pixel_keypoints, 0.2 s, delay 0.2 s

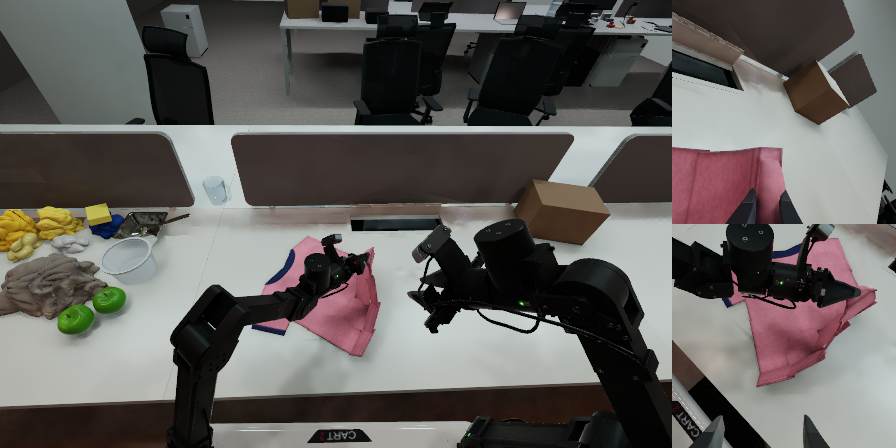R 149 113 533, -52 16 84, 68 -51 52, 39. L 82 90 851, 74 -38 55, 50 -24 -83, 12. Camera 856, 3 -70 -71

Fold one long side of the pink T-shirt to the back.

R648598500576611502592583497 L515593530545569549541569535
